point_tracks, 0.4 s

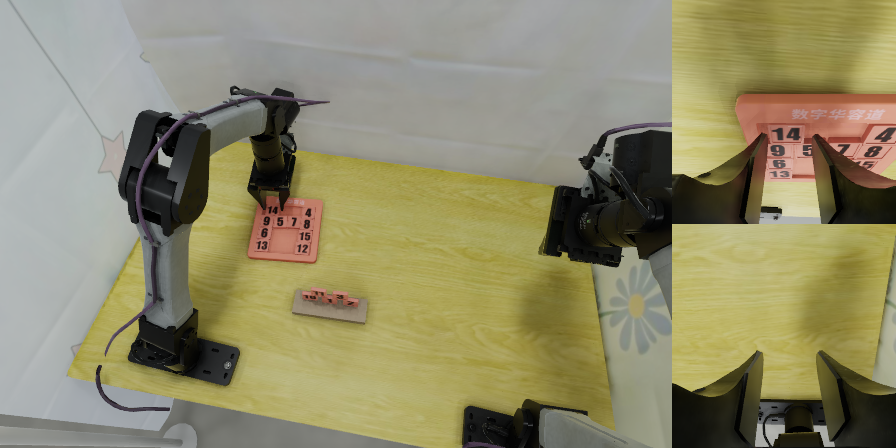R 355 41 632, 8 4 100, 98 19 -9, 45. L -141 -47 895, -1 50 86, 100 9 -4, 36. Camera 781, 0 -49 -87
0: (604.5, 251.6, 0.513)
1: (538.9, 245.6, 0.635)
2: (580.8, 253.8, 0.629)
10: (265.5, 169.6, 0.791)
11: (285.7, 204.0, 0.893)
12: (260.9, 201.8, 0.896)

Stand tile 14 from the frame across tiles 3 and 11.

0: (604.6, 251.6, 0.512)
1: (538.6, 245.6, 0.635)
2: (581.3, 253.9, 0.629)
10: (266.1, 171.9, 0.797)
11: (285.7, 205.8, 0.899)
12: (261.5, 203.6, 0.902)
